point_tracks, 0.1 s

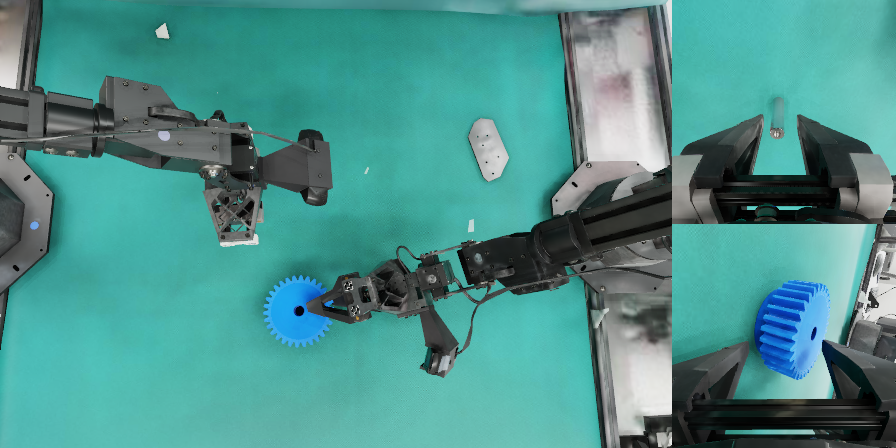R -8 111 642, -86 31 41, -44 -4 -90, 65. L -131 -36 654, -5 19 98, 8 98 -18, 29. Camera 691, 5 -18 -98
0: (410.0, 281.4, 0.593)
1: (343.5, 300.2, 0.680)
2: (316.0, 307.3, 0.604)
10: (228.7, 173.9, 0.536)
11: (244.9, 215.5, 0.649)
12: (243.4, 182.4, 0.658)

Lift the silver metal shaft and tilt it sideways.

0: (421.2, 279.0, 0.590)
1: (352.8, 298.1, 0.677)
2: (326.5, 305.4, 0.600)
10: (228.7, 172.3, 0.537)
11: (244.9, 214.1, 0.650)
12: (243.2, 181.2, 0.659)
